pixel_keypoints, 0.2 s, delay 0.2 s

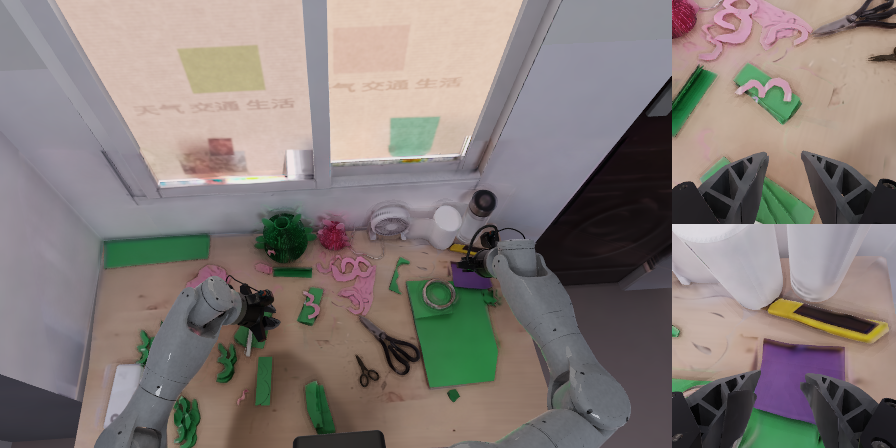R 373 116 1278, -11 10 99, 99 -3 11, 38. L -157 236 1190, 47 28 84, 38 79 -48, 26. Camera 1246, 0 -50 -87

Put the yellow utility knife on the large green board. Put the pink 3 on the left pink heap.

R657554507629552509652562504 L426609512451641510450620508
